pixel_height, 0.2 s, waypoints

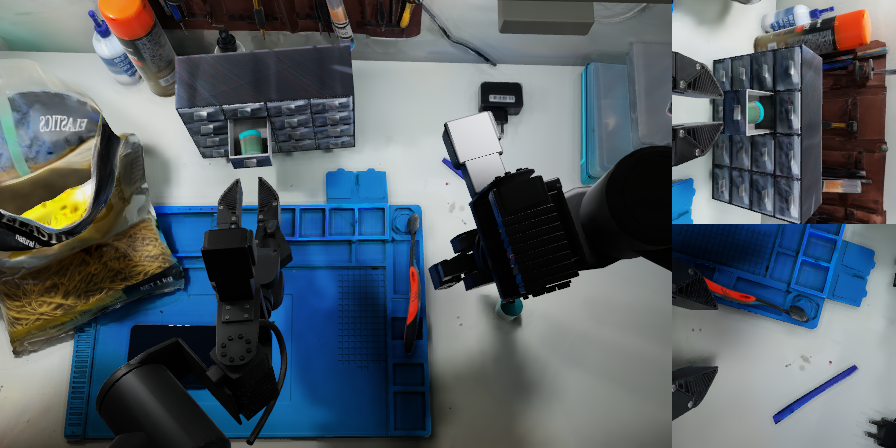R 136 774 192, -5 99 12, 96 1 28, 53. L -127 772 289, -6 38 92, 100 0 7, 24. Camera 867, -3 95 30, 100 3 0

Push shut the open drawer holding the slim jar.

R493274088492501497501 L251189097500500500501
